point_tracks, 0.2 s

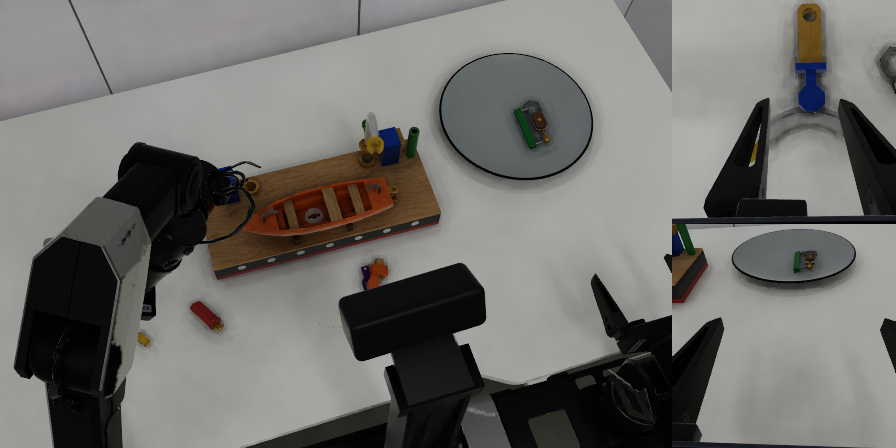R 360 62 870, -29 -82 50, 96 -23 17, 96. L -282 90 888, -62 45 64, -18 -88 44, 45. Camera 902, 0 -45 -89
0: (689.8, 367.6, 0.811)
1: (593.3, 287.6, 0.860)
2: (679.4, 263.9, 0.880)
10: (149.9, 256.2, 0.811)
11: (103.9, 273.3, 0.903)
12: (105.9, 322.4, 0.874)

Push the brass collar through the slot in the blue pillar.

10: (159.8, 255.1, 0.820)
11: (110.3, 272.5, 0.909)
12: (112.5, 320.0, 0.880)
